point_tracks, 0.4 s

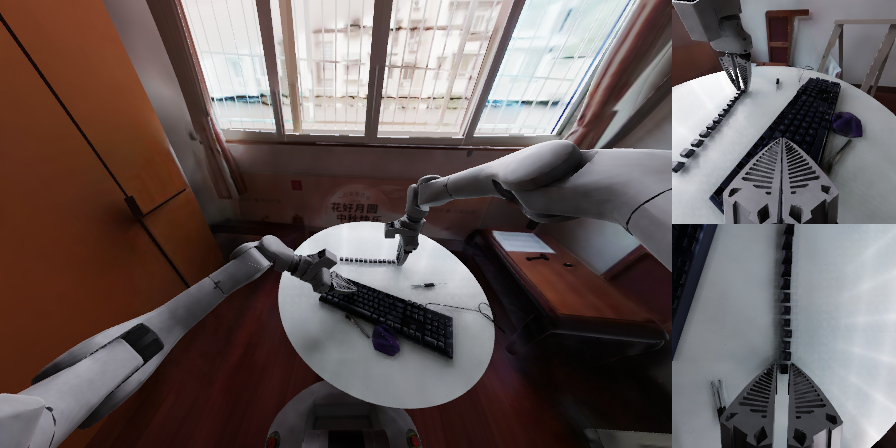R 281 163 833, 0 77 64, 7 -64 77, 21. L 59 239 685, 77 48 43, 9 58 -81, 0. Base. Camera 633, 0 -82 -57
0: (405.7, 241.5, 0.757)
1: (400.3, 264.4, 0.817)
2: (398.5, 257.1, 0.849)
10: (326.2, 277.9, 0.634)
11: (352.7, 291.9, 0.677)
12: (351.9, 287.2, 0.693)
base: (0.000, 0.000, 0.000)

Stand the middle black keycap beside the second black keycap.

0: (405.3, 241.0, 0.753)
1: (399.8, 264.0, 0.814)
2: (398.0, 256.8, 0.845)
10: (325.8, 278.7, 0.635)
11: (352.1, 292.8, 0.678)
12: (351.2, 288.1, 0.695)
